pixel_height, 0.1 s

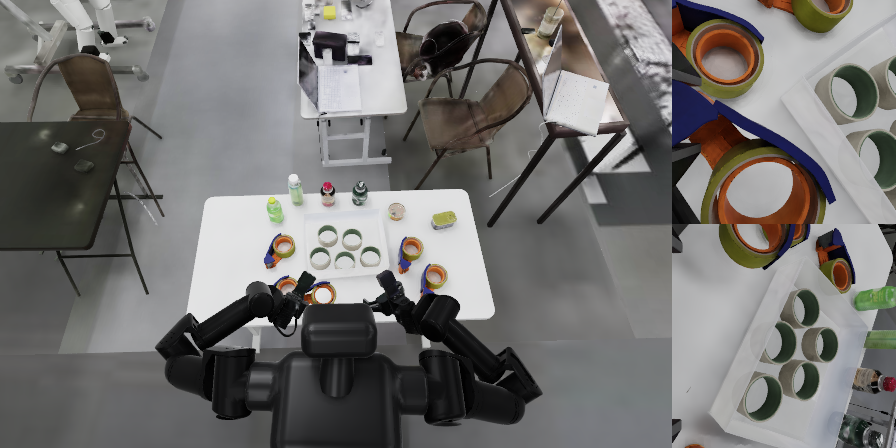R 118 1276 447, -39 71 59, 84 0 55, 107. L -158 1350 440, 7 90 44, 85 18 -49, 44. Camera 1474, -2 87 49, 100 2 0

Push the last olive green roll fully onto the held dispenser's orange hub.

R377292198500500500499 L302303114486496492456
